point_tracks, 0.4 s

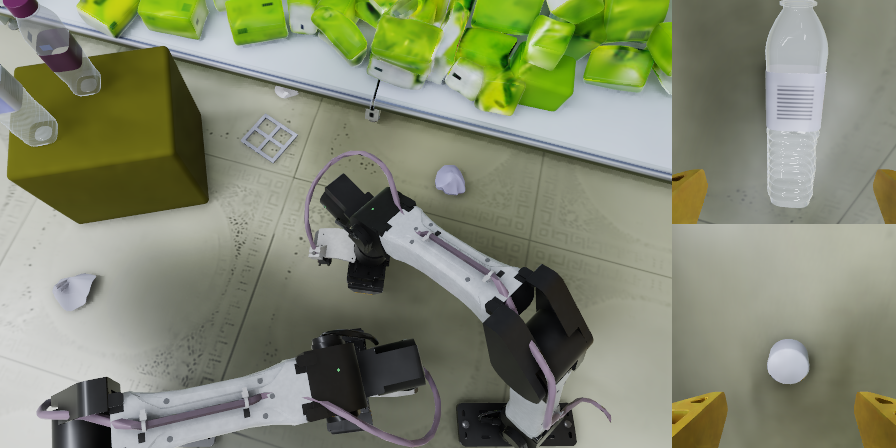R 56 74 857, -4 35 94, 13 -93 35, 64. L 21 242 722, 9 31 95, 11 94 -32, 85. Camera 893, 0 -34 -94
0: (373.4, 243.8, 0.745)
1: (363.6, 286.0, 0.843)
2: (368.4, 242.5, 0.872)
10: (343.5, 379.6, 0.609)
11: (353.8, 415.2, 0.705)
12: (345.5, 344.6, 0.739)

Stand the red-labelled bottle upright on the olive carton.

0: (373.1, 246.3, 0.746)
1: (366.0, 288.0, 0.845)
2: (371.0, 244.0, 0.873)
10: (342.9, 379.9, 0.601)
11: (355.6, 417.3, 0.696)
12: (348.8, 345.1, 0.731)
